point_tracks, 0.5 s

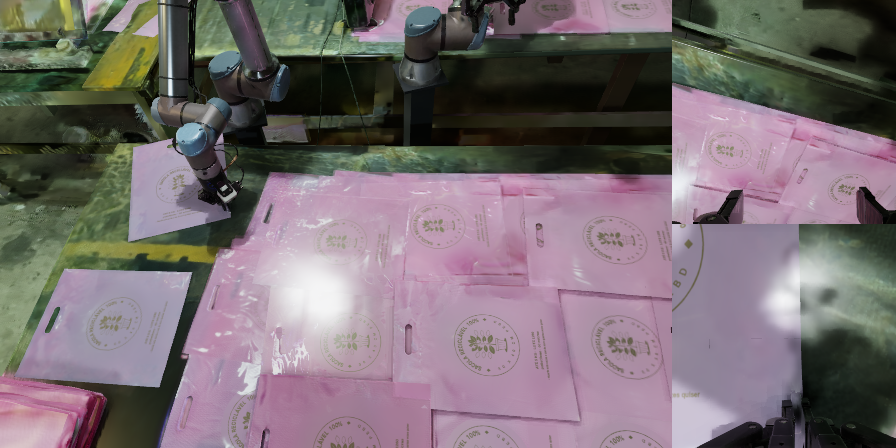R -340 -58 1471, 11 55 83, 98 -22 2, 8. L 393 -485 1177, 19 86 47, 98 -22 2, 87. Camera 1162, -11 -56 -82
0: (214.2, 181.1, 1.371)
1: (222.2, 206.2, 1.471)
2: (231.1, 204.2, 1.471)
10: (492.5, -24.2, 1.120)
11: (514.9, 24.7, 1.178)
12: (473.1, 33.9, 1.176)

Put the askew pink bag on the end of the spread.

0: (233.0, 167.5, 1.262)
1: (241.6, 195.3, 1.361)
2: (248.5, 194.1, 1.361)
